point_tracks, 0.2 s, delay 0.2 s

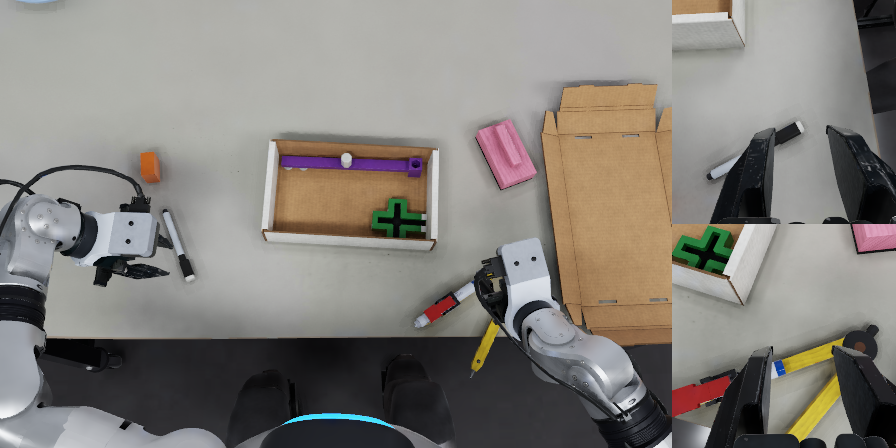R 202 62 878, -19 -41 89, 96 -25 9, 35. L -215 43 861, 61 26 75, -7 96 -28, 30. Camera 938, 0 -28 -96
0: (537.7, 324.1, 0.771)
1: (474.8, 278.5, 0.876)
2: (515.7, 267.4, 0.881)
10: (77.2, 234.7, 0.770)
11: (160.0, 278.4, 0.854)
12: (165.6, 239.4, 0.867)

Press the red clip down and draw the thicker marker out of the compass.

0: (546.8, 316.7, 0.772)
1: (474.6, 280.3, 0.874)
2: (511.4, 261.6, 0.881)
10: (76.9, 234.7, 0.770)
11: (159.9, 278.2, 0.854)
12: (165.4, 239.4, 0.867)
